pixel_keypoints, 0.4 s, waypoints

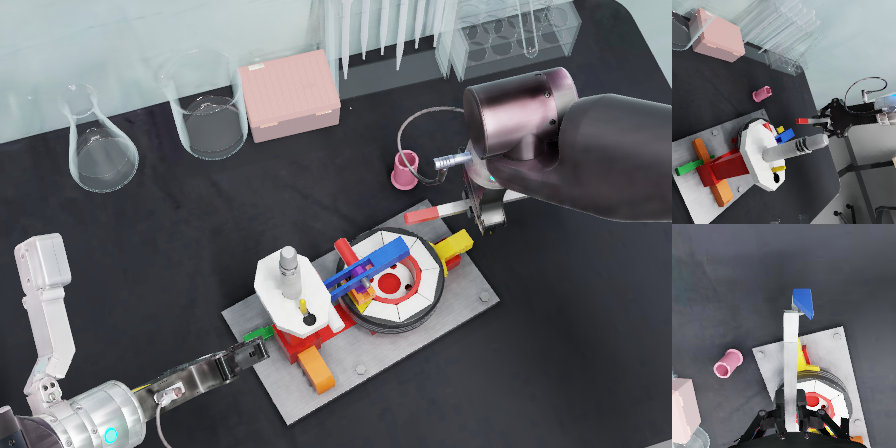R 148 -24 1045, 0 26 97, 23 94 -25, 11. L -84 117 897, 65 -26 71, 65 -28 -71, 19. Camera 1089, 0 -44 -90

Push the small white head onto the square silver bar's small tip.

R640395522631454515641476516 L305770501421687502399697499
